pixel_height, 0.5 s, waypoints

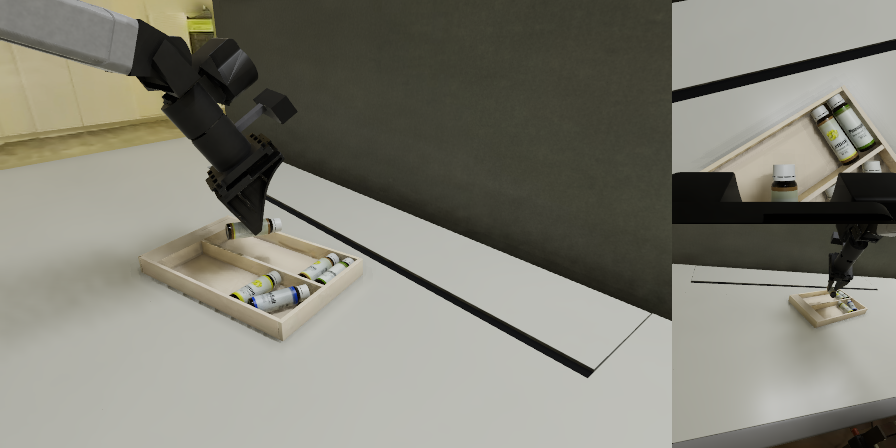R -125 273 579, 52 83 20, 40 -3 -92, 20. Camera 349, -1 43 90, 100 1 0

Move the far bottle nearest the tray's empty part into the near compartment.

R223207110504558495489
